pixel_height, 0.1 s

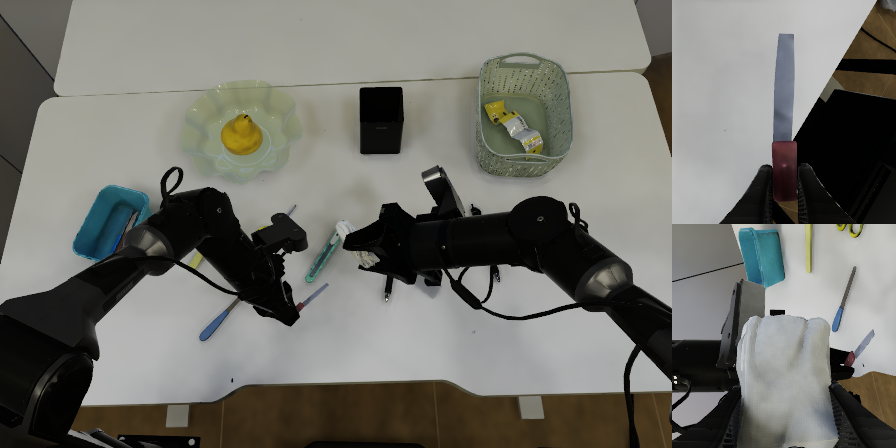R 4 653 255, -86 49 13, 44 85 -29, 37. L -104 766 207, 39 87 -31, 55 -49 -68, 10. Camera 887, -4 91 41, 100 5 0

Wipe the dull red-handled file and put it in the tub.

R346262229495497501463 L287311133496490497490
